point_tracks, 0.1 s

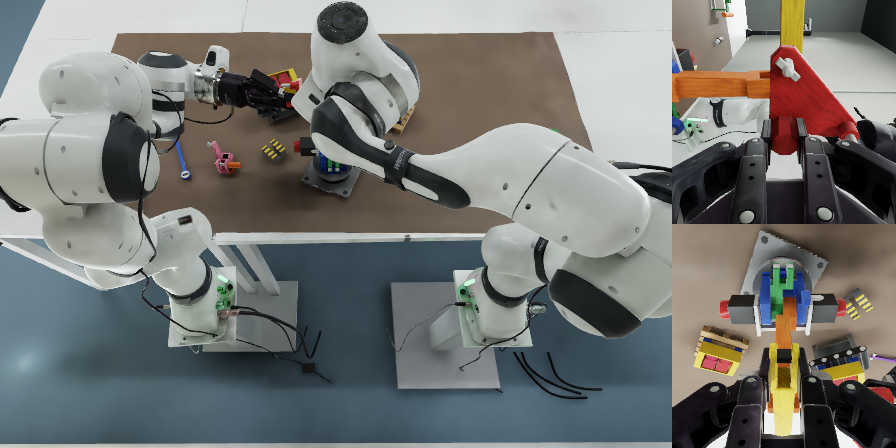R -3 -225 850, -3 13 99, -100 0 -3, 22. L -104 -283 889, 97 23 -11, 0 -42 -91, 23. Camera 982, -2 -42 -91
0: (336.0, 98.1, 0.731)
1: (343.9, 122.6, 0.851)
2: (325.2, 122.5, 0.850)
10: (242.4, 92.1, 0.902)
11: (290.1, 95.2, 0.870)
12: (292.1, 108.3, 0.909)

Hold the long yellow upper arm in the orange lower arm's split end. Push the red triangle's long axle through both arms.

0: (333.7, 96.3, 0.736)
1: (338.1, 121.5, 0.855)
2: (329.1, 121.6, 0.855)
10: (242.4, 92.0, 0.902)
11: (290.6, 98.7, 0.880)
12: (291.5, 105.0, 0.899)
